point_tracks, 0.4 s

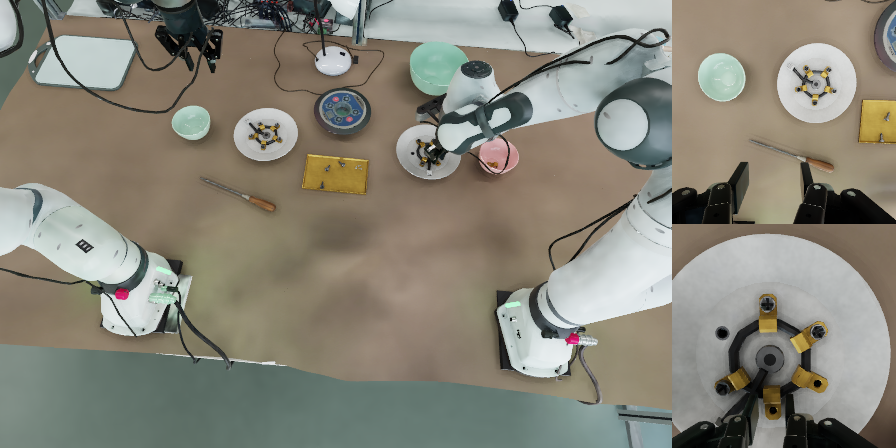R 315 -206 1176, -1 41 91, 84 -49 23, 27. L -310 -365 875, -2 40 92, 100 7 -1, 46. Camera 1044, 1 -40 -92
0: (448.5, 133.3, 1.067)
1: (431.8, 161.1, 1.171)
2: (443.5, 154.3, 1.181)
10: (183.3, 19.5, 0.764)
11: (216.0, 66.8, 0.874)
12: (187.5, 64.9, 0.875)

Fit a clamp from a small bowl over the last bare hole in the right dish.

0: (450.8, 128.1, 1.044)
1: (433.7, 156.8, 1.148)
2: (445.3, 150.1, 1.158)
10: (183.5, 19.4, 0.764)
11: (215.9, 66.7, 0.874)
12: (187.7, 64.9, 0.875)
